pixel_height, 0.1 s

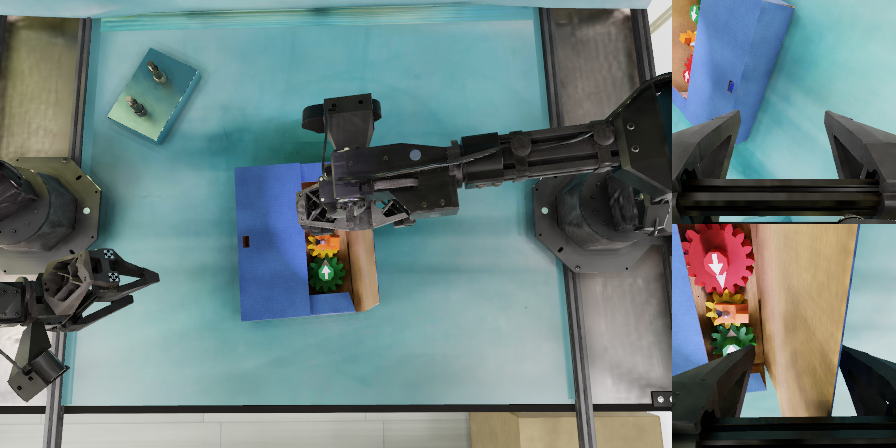R 43 651 128, 14 99 2, 99 -14 8, 61. L -276 665 27, 61 79 5, -71 58 -40, 64. Camera 823, 0 98 18, 100 0 0

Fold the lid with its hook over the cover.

R365216172500500500499 L134290159500500500501
